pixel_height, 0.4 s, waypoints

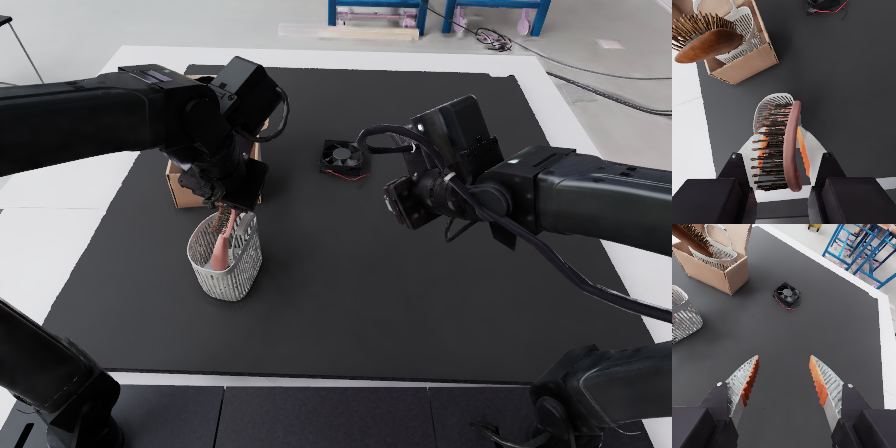R 117 423 507, -19 62 76, 87 -26 42, 56. L -141 435 498, -4 85 52, 95 20 -25, 32. Camera 627, 1 70 71, 100 -2 0

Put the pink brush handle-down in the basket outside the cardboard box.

R411189204500500500501 L231199187499499501468
